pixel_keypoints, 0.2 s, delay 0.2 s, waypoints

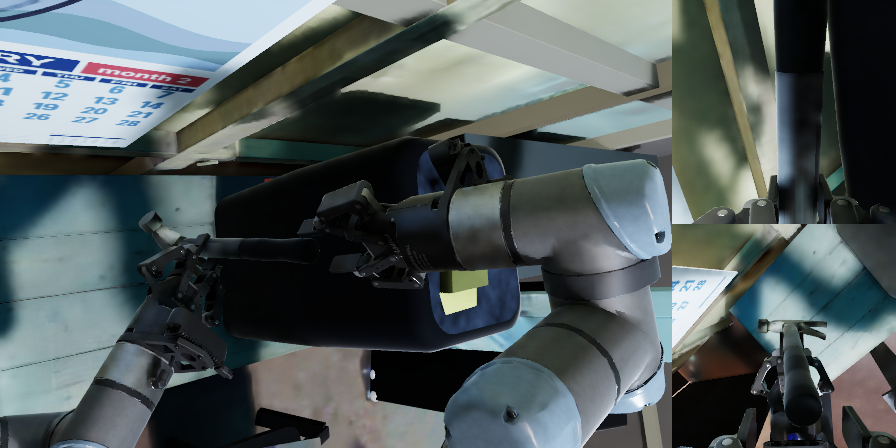R -15 25 585, -79 12 60, 52 66 55, 61. L -175 34 729, 30 -74 61, 51 66 55, 28. Camera 1044, 64 -12 -76

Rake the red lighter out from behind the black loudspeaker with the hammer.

R567517522457502524492563516 L331646499379543489368529510
